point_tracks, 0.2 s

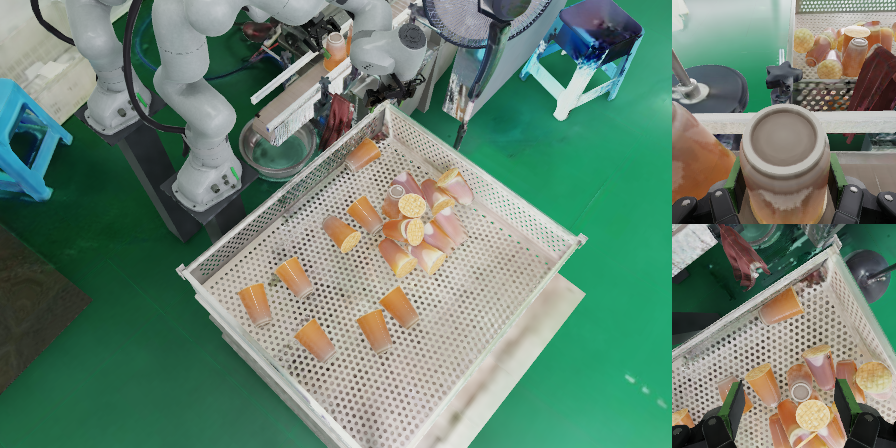R 143 -346 1542, -10 25 96, 96 -23 16, 81. L 0 -604 1829, 67 72 16, -64 68 -36, 72. Camera 1399, 0 -47 -88
0: (393.2, 85.5, 1.427)
1: (368.5, 109.5, 1.534)
2: (401.0, 102.7, 1.551)
10: (312.6, 23.4, 1.809)
11: (327.5, 57.9, 1.812)
12: (344.4, 43.1, 1.845)

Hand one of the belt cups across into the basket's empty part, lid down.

0: (393.7, 83.9, 1.426)
1: (367.0, 106.6, 1.531)
2: (398.7, 99.0, 1.552)
10: (312.3, 21.9, 1.803)
11: (331.0, 53.4, 1.816)
12: (340.3, 45.2, 1.834)
